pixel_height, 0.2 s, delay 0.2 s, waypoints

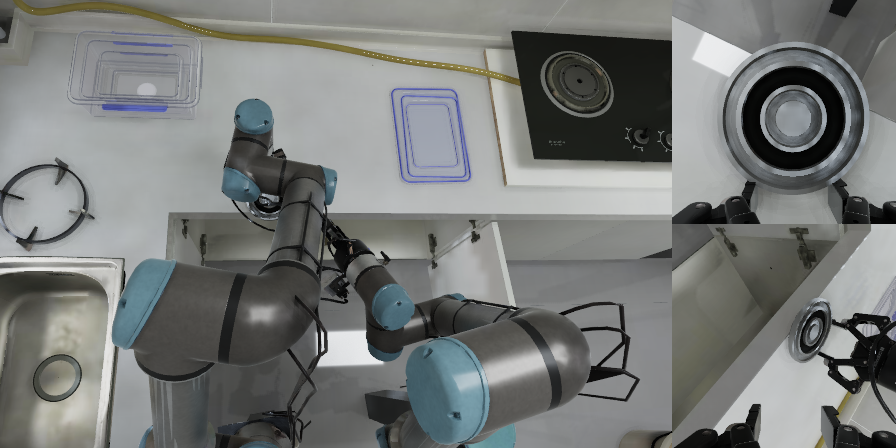R 119 1044 338, -34 60 72, -60 -73 32, 53. L -47 1140 484, 1 100 -1, -88 0 -47, 60. Camera 1151, 13 94 31, 99 -13 0

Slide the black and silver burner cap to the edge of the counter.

R319226087501503506499 L261182012500500500499
